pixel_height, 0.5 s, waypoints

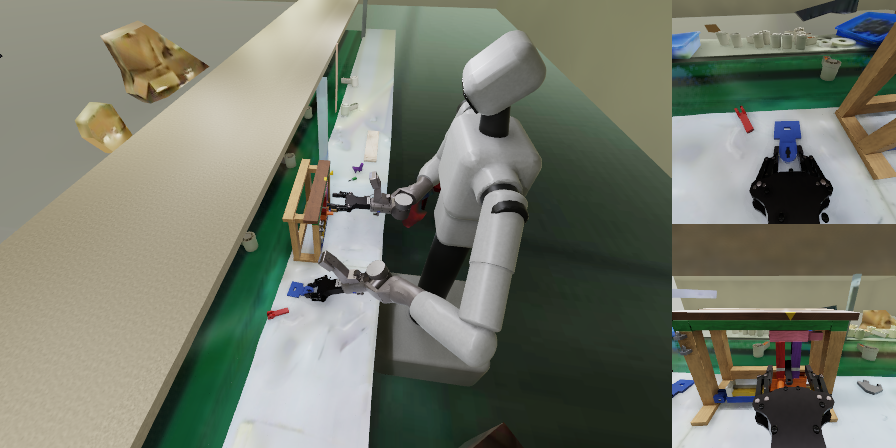R -3 772 891, -99 -1 11, 11 1 99, 59. L -86 890 566, -85 50 17, 20 0 98, 32. Camera 906, 0 71 70, 100 0 0

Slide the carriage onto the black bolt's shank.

R340190126480498501501 L311283058501501500468
